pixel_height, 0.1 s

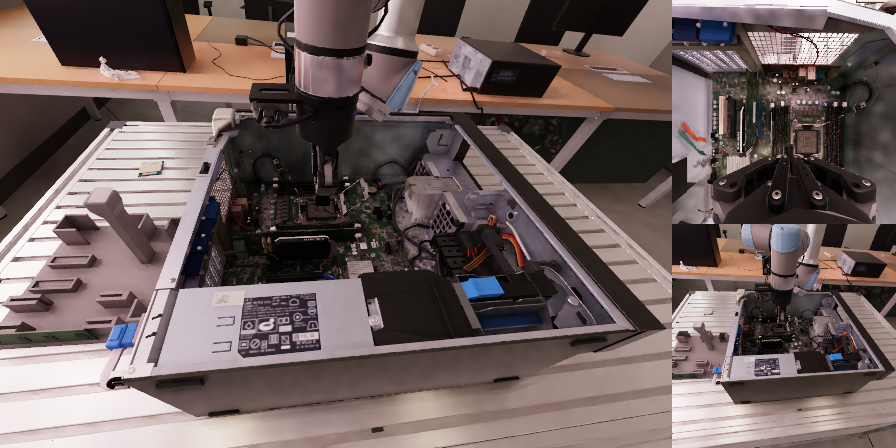R 0 293 329, 0 100 0, -12 0 99, 1. Camera 389, 5 73 68, 100 -7 0

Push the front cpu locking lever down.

R317193095500500501499
